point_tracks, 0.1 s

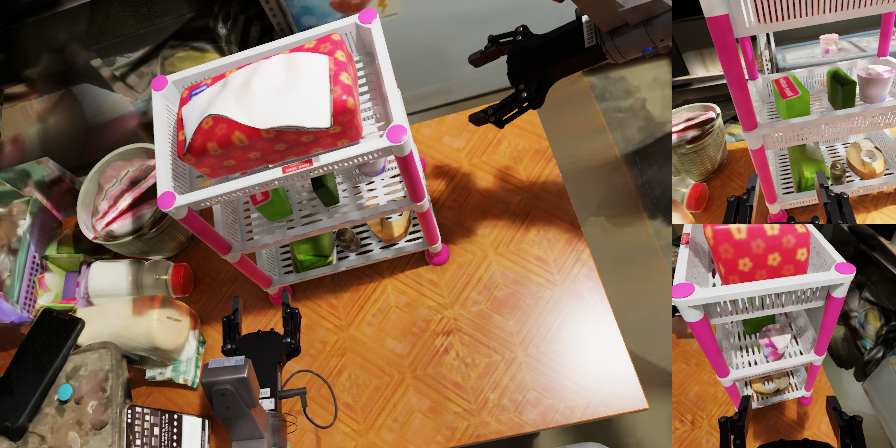R 160 -151 698, -69 22 68, 8 -92 38, 70. L -91 99 774, -6 -83 56, 99 -13 -9, 53. Camera 899, -25 -37 -89
0: (585.8, 42.0, 0.616)
1: (481.3, 122.6, 0.681)
2: (480.5, 54.2, 0.715)
10: (261.1, 401.5, 0.706)
11: (291.2, 301.5, 0.770)
12: (233.0, 308.6, 0.777)

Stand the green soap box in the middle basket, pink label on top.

done
